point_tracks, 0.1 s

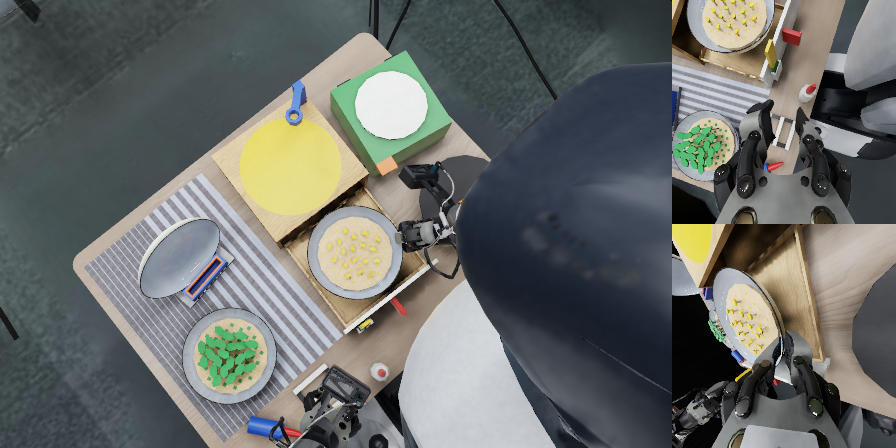R 120 26 1066, -60 14 79, 78 -12 62, 5. L 16 277 959, 33 -45 83, 85 52 -5, 27. Camera 1134, 0 -20 -98
0: (447.6, 229.6, 0.972)
1: (394.8, 238.6, 1.059)
2: (404.1, 236.8, 1.074)
10: (321.0, 441.5, 0.860)
11: (357.4, 394.3, 0.958)
12: (333.7, 379.4, 0.960)

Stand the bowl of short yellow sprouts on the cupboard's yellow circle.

0: (452.2, 225.3, 0.943)
1: (398.6, 234.6, 1.032)
2: (406.3, 233.2, 1.044)
10: (307.3, 434.2, 0.855)
11: (341.4, 385.5, 0.956)
12: (317.9, 371.9, 0.956)
